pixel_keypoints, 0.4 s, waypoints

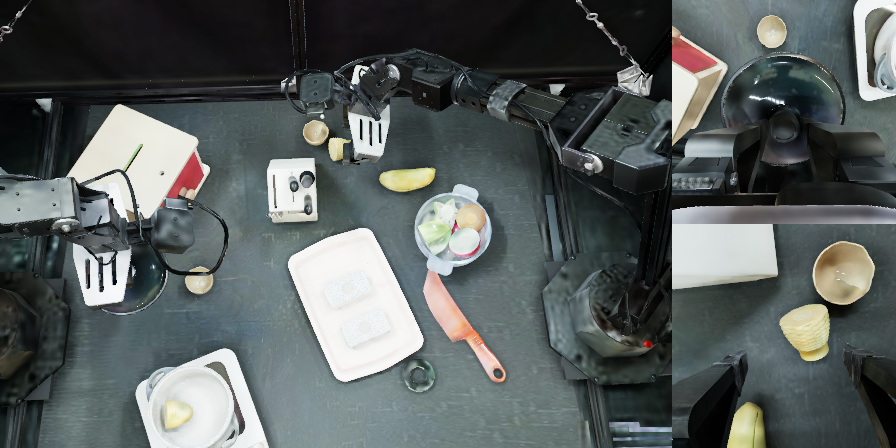R 19 -133 1068, -35 34 87, 2 -93 38, 62. L -287 61 864, -1 36 93, 16 92 -36, 25. Camera 1007, 1 -36 -93

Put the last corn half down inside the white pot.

R533338536504418535507354532 L256523500286579505286558495
